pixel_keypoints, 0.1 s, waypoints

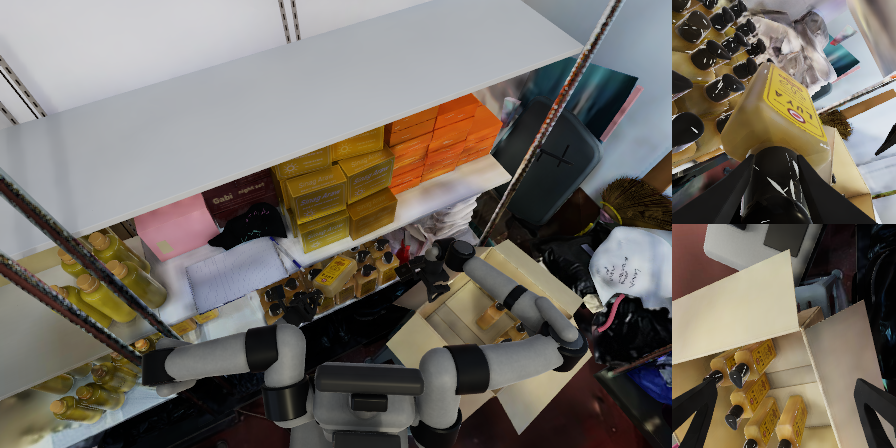R 264 192 1165, -9 77 63, -32 -62 72, 89. L -66 219 1209, 58 -57 59, 54 -27 -80, 25. Camera 1441, 0 -54 -84

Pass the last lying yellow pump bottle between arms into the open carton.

R600552502598619494581576503 L468644500499609502496609486
